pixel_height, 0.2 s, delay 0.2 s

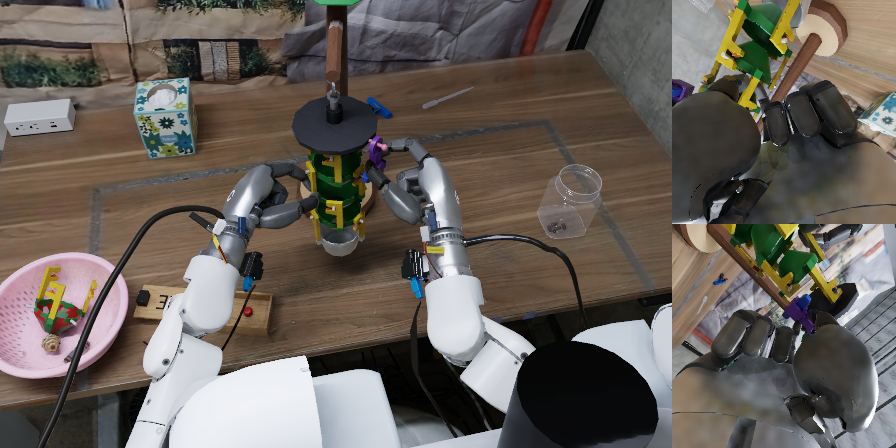R 57 635 631, -78 17 60, -61 -5 -79, 10, tips -71 -144 230, -70 -165 231, -35 -137 137, -14 -139 133, 0 -145 126. L -31 725 647, 80 48 35, -42 3 91, 8, tips -74 150 211, -73 166 211, -43 145 119, -22 148 117, -5 154 112. Camera 968, 0 78 62, 100 0 0

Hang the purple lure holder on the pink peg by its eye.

R374158331500500501522t494509503i496493503l500500500 L316190243500500500492t500500500i500500500r500500500l500500500
